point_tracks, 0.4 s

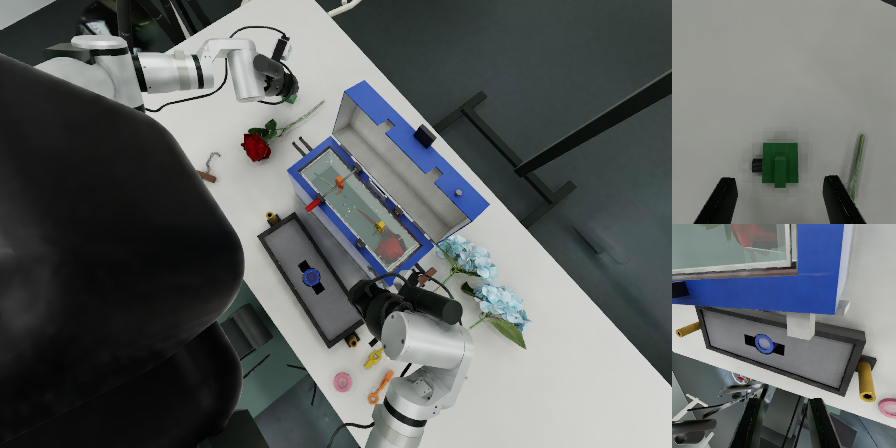R 53 167 678, -34 -2 94, 56 80 22, 31. L -154 -410 923, 20 -29 94, 93 36 -9, 61. Camera 894, 0 -22 -98
0: (387.8, 317.8, 0.564)
1: (354.1, 292.2, 0.672)
2: (366.9, 309.7, 0.683)
10: (267.2, 79.6, 0.811)
11: (296.4, 89.9, 0.920)
12: (271.3, 81.0, 0.927)

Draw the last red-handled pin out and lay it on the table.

0: (342.5, 230.0, 0.580)
1: (314.7, 207.2, 0.677)
2: (327.8, 224.9, 0.699)
10: (267.2, 79.5, 0.811)
11: (296.5, 89.8, 0.920)
12: (271.3, 80.9, 0.927)
